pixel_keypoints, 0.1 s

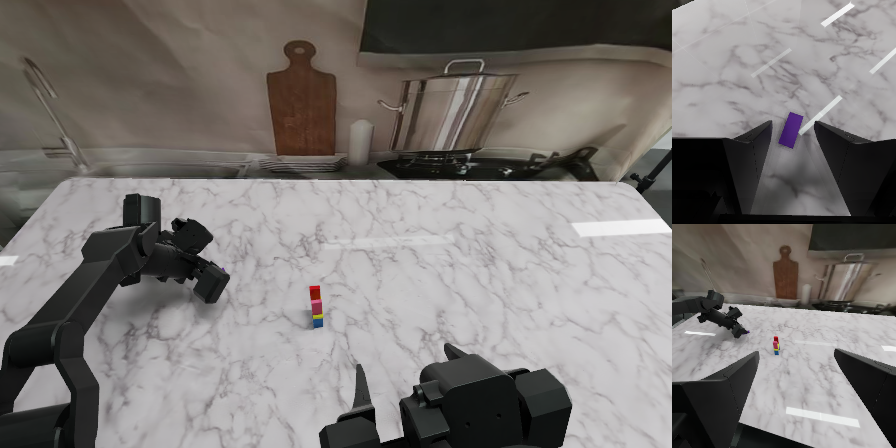R 68 134 319, -21 -36 91, 97 -16 16, 86. L -262 96 717, 33 23 91, 80 44 -40, 47. Camera 621, 0 -68 -73

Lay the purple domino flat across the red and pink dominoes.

R650893501516733499625693501 L334559506390583503367557506
